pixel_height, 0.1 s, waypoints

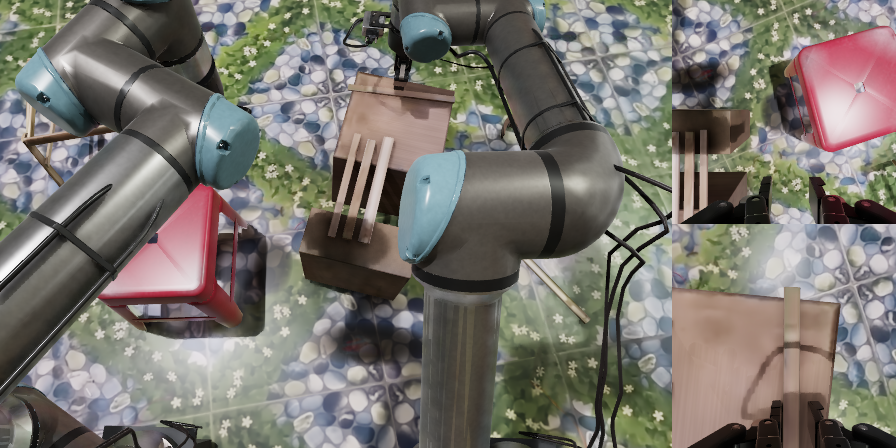R 130 858 669, 0 100 -1, 16 1 99, 25. L -193 633 385, -1 100 0, -97 -1 24, 34. Camera 1156, -1 93 36, 100 1 0

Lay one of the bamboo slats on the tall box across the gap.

R400082292500499500500 L216140523500499499500
